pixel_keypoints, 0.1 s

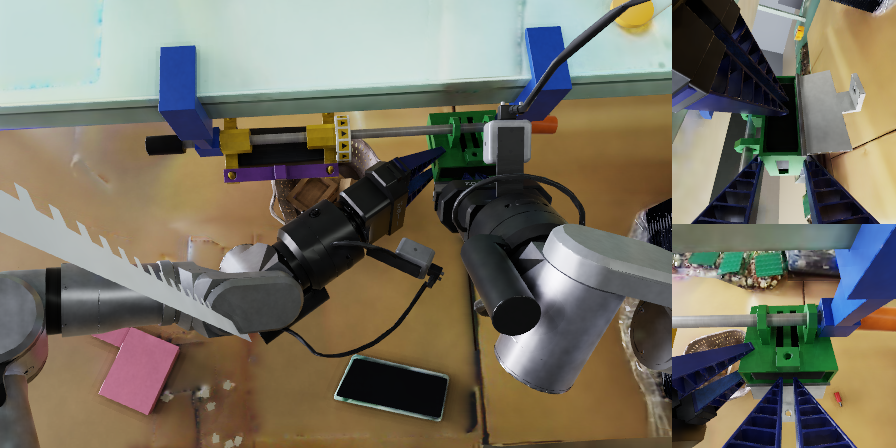R 176 -60 643, -2 -50 87, 100 -4 0, 12. L 133 -81 661, 82 -51 25, 3 48 88, 38. Camera 924, 0 -24 -97

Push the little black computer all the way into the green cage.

R665497502626430502647429501 L527477499598425495604391504
